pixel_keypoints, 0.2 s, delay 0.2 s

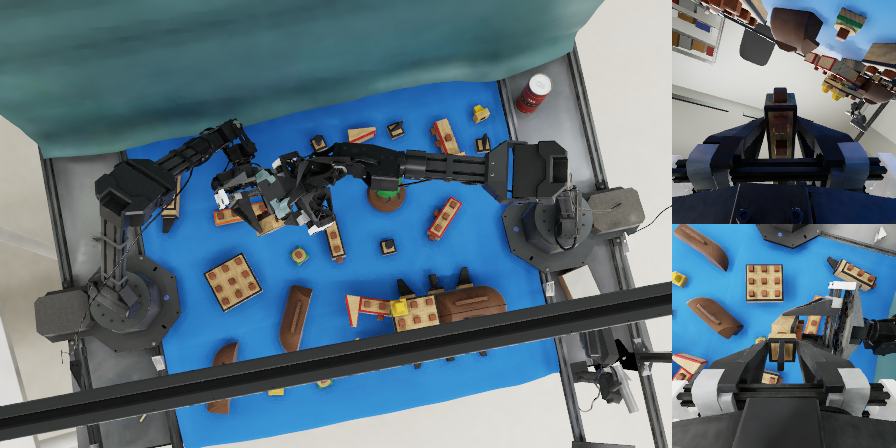R -95 -25 1202, -49 39 78, -48 -87 14, 30. L -142 0 1285, 37 93 -6, 82 -30 48, 31. Camera 1399, 0 -21 -98

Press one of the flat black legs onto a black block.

R477442504451489505445476501 L410419496435498490426502502
